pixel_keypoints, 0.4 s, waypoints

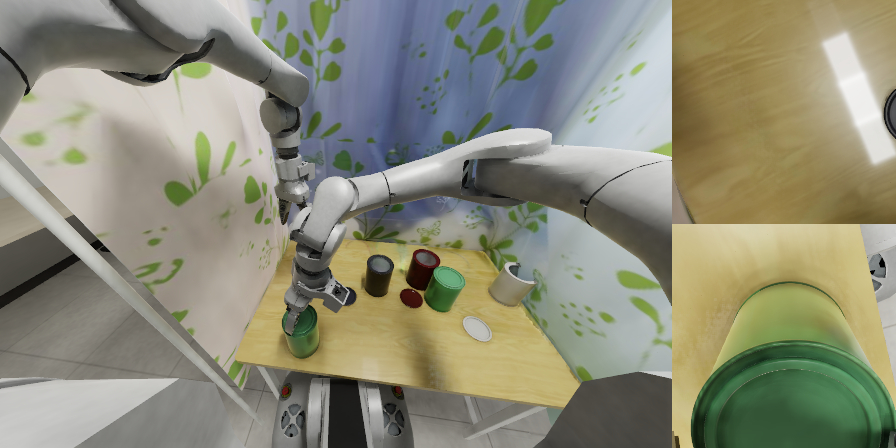R -104 260 560, -23 73 65, -41 53 -74, 94. L -127 11 659, 0 81 58, 87 29 -40, 119. Base. Camera 696, 0 -81 -58

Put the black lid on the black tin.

R470598488474604496452659483 L458457500 B500500500
